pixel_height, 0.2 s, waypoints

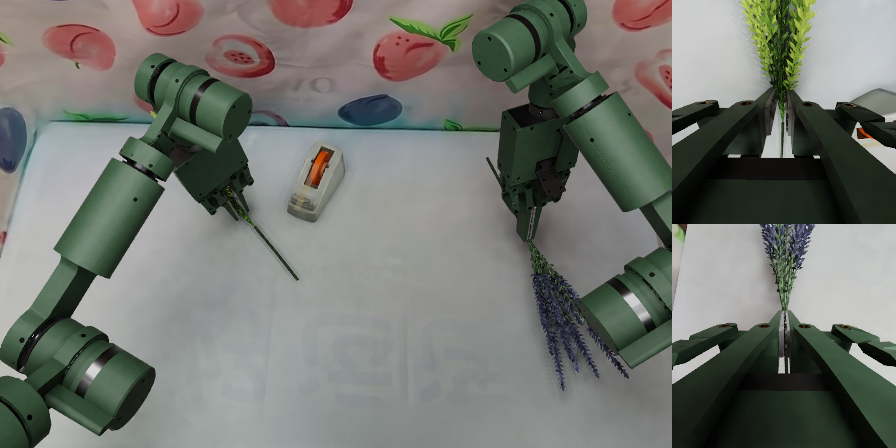R 275 841 427, 11 96 -26, -95 3 -31, 1. L -156 897 492, 11 99 8, 76 -14 63, 11. Camera 921, 0 89 46, 100 0 0

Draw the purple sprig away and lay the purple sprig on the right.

R528230079498506499499 L237208024500500500489
